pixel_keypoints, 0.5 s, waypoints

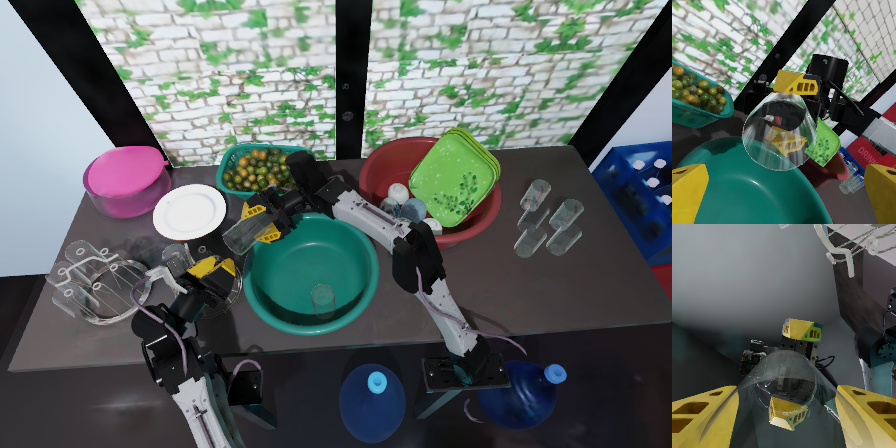R -198 4 862, -84 51 -18, 36 77 53, 57. L -258 85 793, 46 -78 43, 65 -4 -76, 93. Camera 995, -3 -57 -82

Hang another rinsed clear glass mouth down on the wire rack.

R460467505414495519421513493 L348630500395560497372556503
